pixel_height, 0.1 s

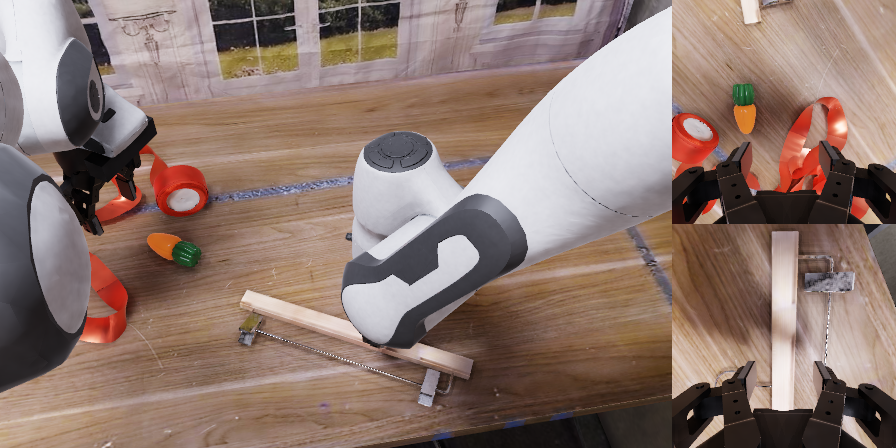R 65 790 471, 1 100 0, -32 1 -95, 51. L -302 672 575, 0 100 0, -46 0 -89, 60. Camera 860, 0 78 63, 100 0 0

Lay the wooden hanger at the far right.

R375326041500503502499 L111208188500500500499
